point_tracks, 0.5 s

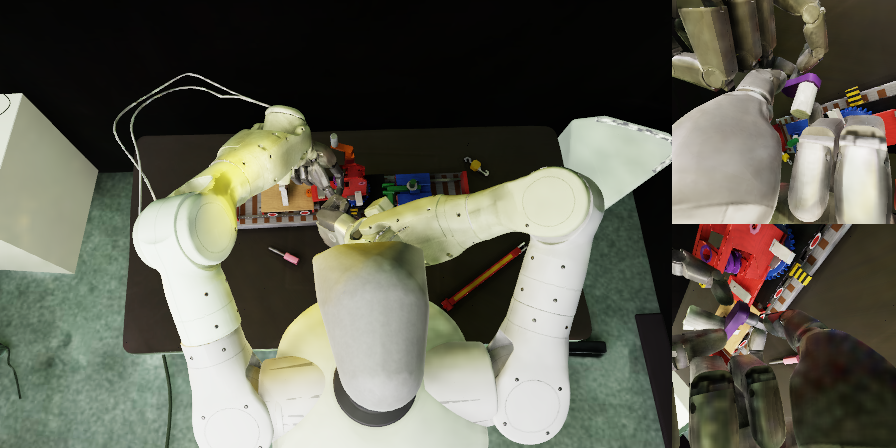R 13 -20 1154, 11 -38 92, 99 14 -6, 4, tips -27 -90 192, -24 -99 192, -15 -76 99, 4 -80 92, 22 -87 79. L -2 -57 1137, 32 87 37, 9 -42 90, 37, tips -36 82 196, -35 128 196, -12 79 97, 5 80 91, 24 86 80. Camera 1301, -1 -32 -95
0: (336.2, 236.6, 1.044)
1: (336.6, 214.3, 1.154)
2: (347.3, 215.7, 1.153)
3: (-0.027, -0.090, 0.192)
4: (-0.024, -0.099, 0.192)
5: (-0.015, -0.076, 0.099)
6: (0.004, -0.080, 0.092)
7: (0.022, -0.087, 0.079)
10: (317.3, 147.9, 1.093)
11: (336.4, 193.5, 1.163)
12: (334.0, 203.1, 1.112)
13: (-0.036, 0.082, 0.196)
14: (-0.035, 0.128, 0.196)
15: (-0.012, 0.079, 0.097)
16: (0.005, 0.080, 0.091)
17: (0.024, 0.086, 0.080)

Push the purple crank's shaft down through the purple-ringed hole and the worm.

0: (336.1, 236.5, 1.043)
1: (337.5, 214.3, 1.154)
2: (346.3, 215.5, 1.153)
5: (-0.015, -0.076, 0.100)
10: (316.9, 151.1, 1.097)
11: (336.1, 196.4, 1.166)
12: (333.7, 205.9, 1.116)
13: (-0.037, 0.081, 0.196)
14: (-0.034, 0.127, 0.196)
